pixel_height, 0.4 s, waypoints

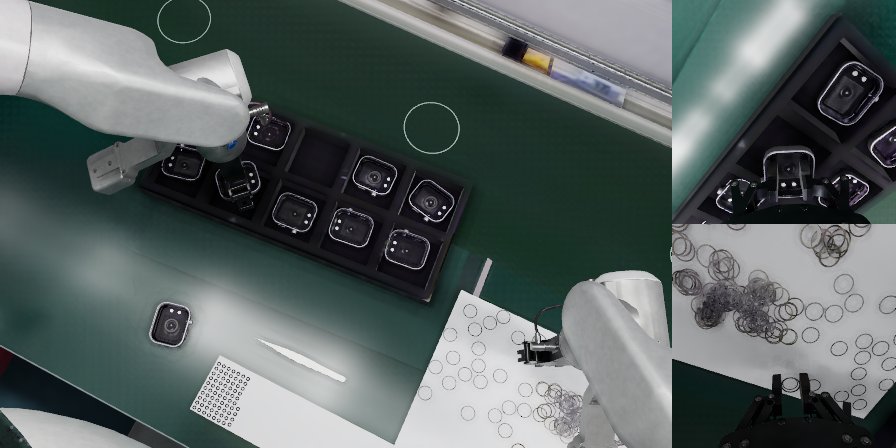R 254 908 101, 0 100 0, -100 0 -1, 16. L -124 904 325, 1 100 1, -32 0 95, 19. Camera 953, 0 96 28, 100 0 0

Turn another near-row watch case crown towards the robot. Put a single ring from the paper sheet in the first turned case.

R552356048500499500495 L236182049499575502506
